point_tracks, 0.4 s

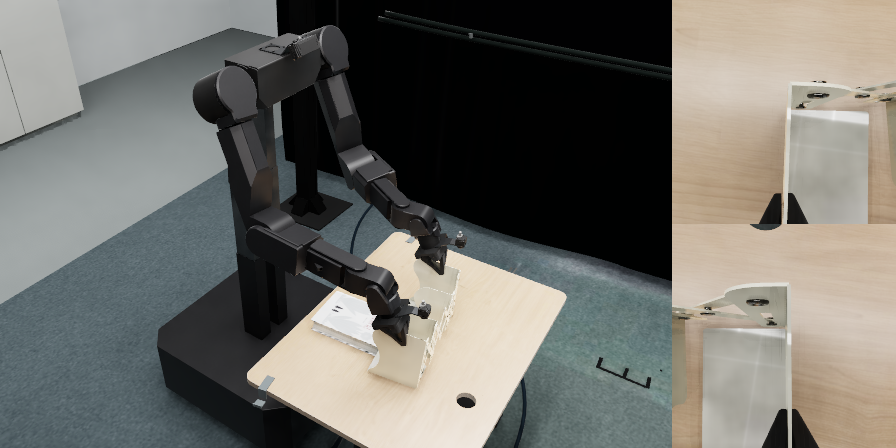R 162 287 1546, 36 85 37, -43 51 -75, 1. L 293 131 1772, 38 85 37, -44 52 -73, 2. Base. Camera 1259, 0 -83 -56
0: (386.0, 301.6, 1.502)
1: (404.0, 338.6, 1.554)
2: (401.0, 344.2, 1.538)
10: (427.0, 234.6, 1.727)
11: (439.5, 273.0, 1.764)
12: (442.0, 268.5, 1.780)
base: (0.000, 0.000, 0.000)

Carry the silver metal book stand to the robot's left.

0: (387.6, 286.1, 1.479)
1: (405.7, 324.6, 1.530)
2: (402.9, 329.8, 1.515)
10: (428.4, 220.8, 1.704)
11: (441.3, 259.6, 1.742)
12: (443.6, 255.6, 1.756)
